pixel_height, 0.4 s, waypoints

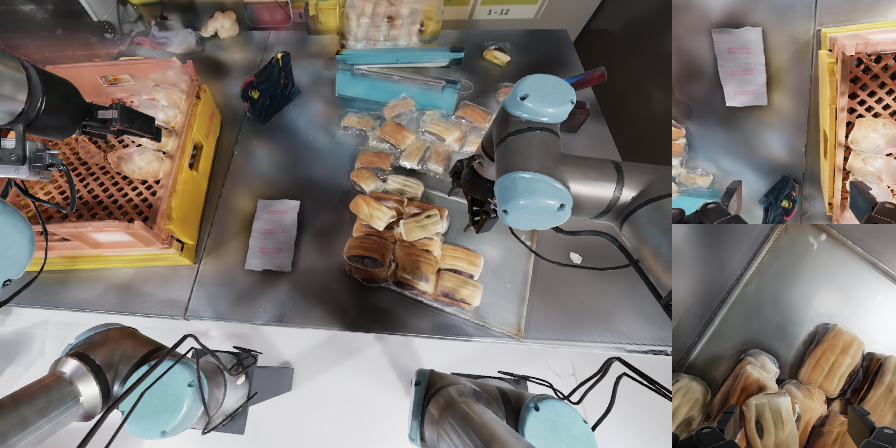R 247 586 310, -1 100 0, 20 0 -98, 87. L -343 339 333, 4 88 47, -100 0 9, 87. Camera 757, -5 90 44, 100 5 0

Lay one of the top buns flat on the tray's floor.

R425214146500490500501
